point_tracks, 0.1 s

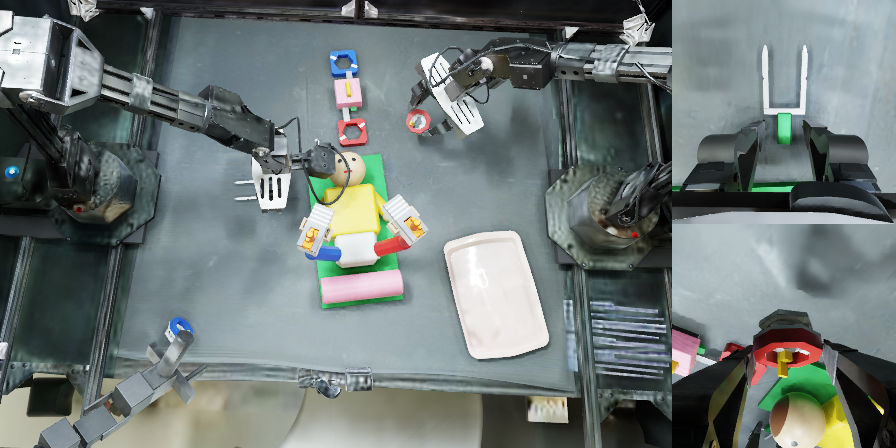R 160 -197 932, -31 24 92, 50 86 -6, 44. L -123 -70 950, -2 28 96, -7 -96 28, 35. Camera 909, 1 -28 -96
0: (454.1, 88.3, 0.822)
1: (411.9, 105.4, 0.934)
2: (429.1, 134.0, 0.931)
10: (264.6, 163.1, 0.835)
11: (271.8, 174.3, 0.958)
12: (272.8, 201.3, 0.942)

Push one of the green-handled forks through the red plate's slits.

0: (436.7, 86.4, 0.818)
1: (399.1, 110.4, 0.927)
2: (402.8, 120.2, 0.926)
10: (263.9, 163.1, 0.838)
11: (270.2, 175.0, 0.961)
12: (271.3, 201.1, 0.946)
